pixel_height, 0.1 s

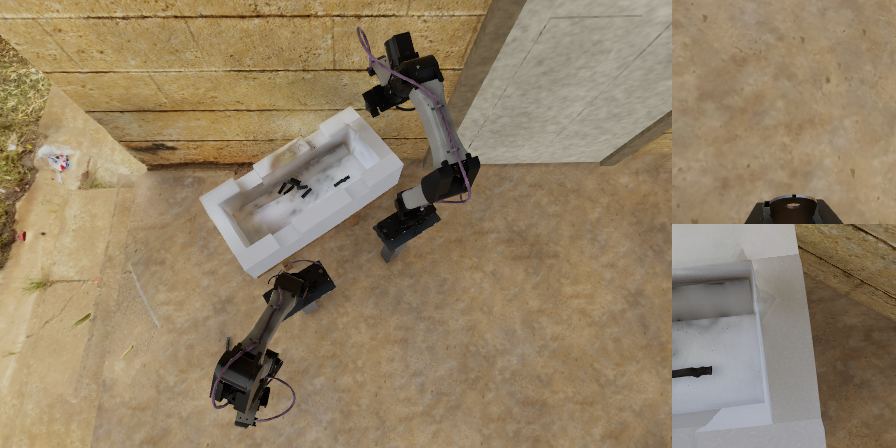R 131 836 654, -22 89 39, 87 -1 50, 87. L -287 1273 -193, -35 68 -64, -94 -25 24, 11. Camera 1585, 0 95 32, 100 0 0

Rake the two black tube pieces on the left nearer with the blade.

R382101749500500500501 L240401310510515488489
